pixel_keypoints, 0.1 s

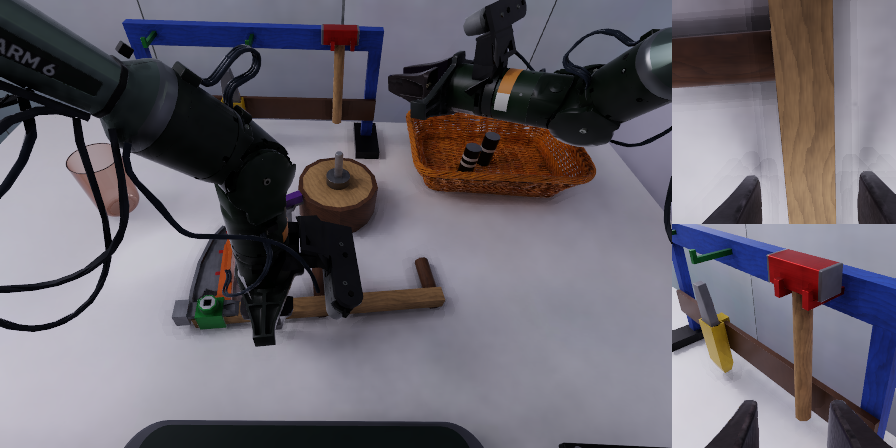R 95 -201 505, -75 -35 57, 65 -54 53, 29. L -78 101 457, -2 68 73, 10 73 -67, 42. Camera 439, 3 -65 -76

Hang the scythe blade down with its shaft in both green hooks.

R653303499557294497579275502 L426535508436659505437594505
